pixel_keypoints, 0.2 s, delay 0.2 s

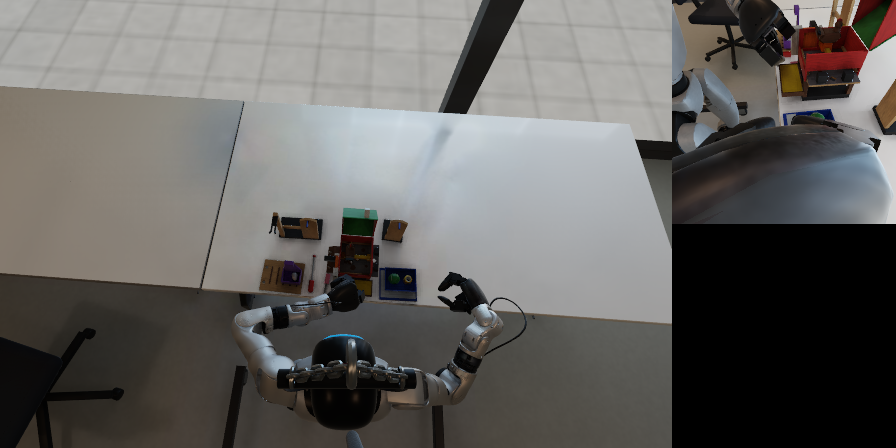R 294 196 958, -86 8 50, 16 -90 41, 13, tips -29 72 132, -27 89 124, -56 38 53. L 32 205 1065, 1 1 100, 100 4 -2, 15, tips 28 72 126, 28 93 123, 58 42 50. Camera 1137, 0 -40 -92

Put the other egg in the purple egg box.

R650606500604614498604593502t500500500i500500500 L476617495481593494474594493i500500500
